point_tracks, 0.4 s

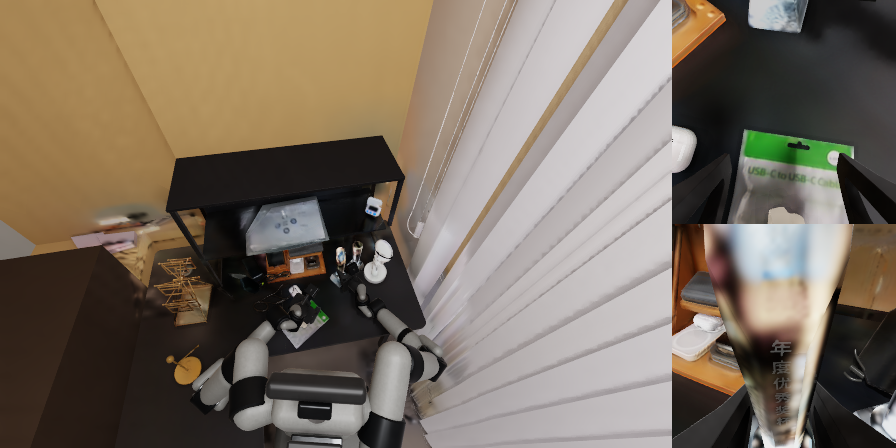R 22 196 1258, -57 -53 63, 82 -43 38, 35. L -97 328 1162, 38 5 92, 80 49 -35, 67. Camera 1199, 2 -63 -78
0: (357.9, 286.6, 1.182)
1: (336.0, 271.6, 1.247)
2: (346.1, 265.5, 1.268)
10: (297.3, 311.5, 1.051)
11: (320.5, 311.0, 1.147)
12: (304.0, 298.3, 1.177)

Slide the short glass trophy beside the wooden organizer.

0: (367.0, 294.8, 1.141)
1: (347.9, 275.6, 1.212)
2: (351.7, 273.4, 1.219)
10: (308.5, 306.2, 1.082)
11: (331.9, 300.2, 1.176)
12: (314.4, 288.8, 1.203)
